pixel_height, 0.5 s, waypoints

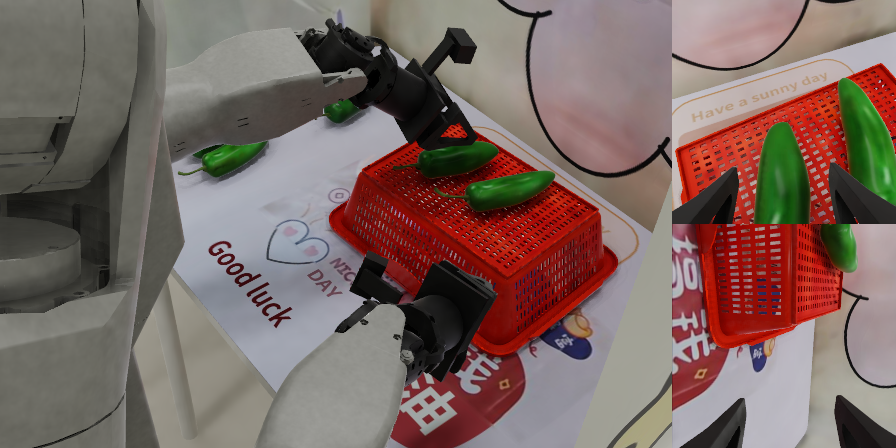R 148 714 605, 53 51 68, 39 -85 34, 53. L 161 692 895, 76 62 21, 28 0 -96, 55. Base. Head 0 62. Camera 870, 0 70 72, 100 0 0

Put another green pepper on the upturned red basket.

R472306156500500500501 L387109209508487482501 B500500500 E500500
